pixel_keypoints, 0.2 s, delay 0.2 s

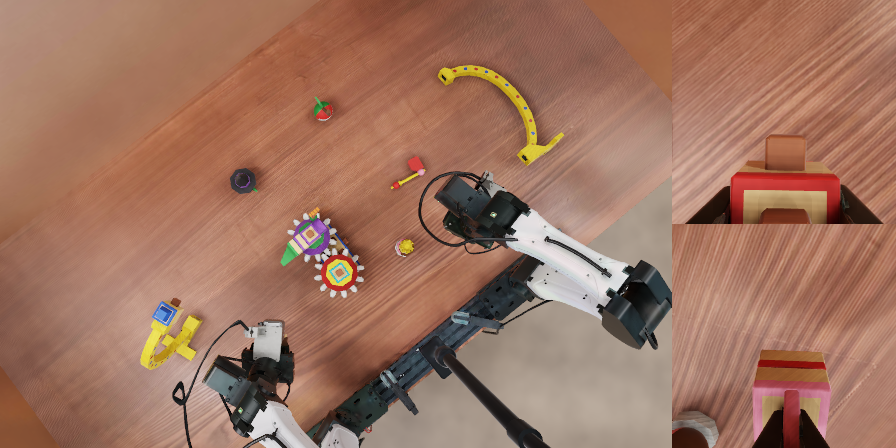R 265 4 1186, -3 7 100, 88 48 -1, 5. L -123 249 1193, 13 -38 92, 99 6 -12, 31. Camera 1273, 0 -9 -100

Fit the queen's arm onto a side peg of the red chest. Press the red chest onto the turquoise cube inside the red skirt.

R635519460611520463619518465 L439721459464664458457669460
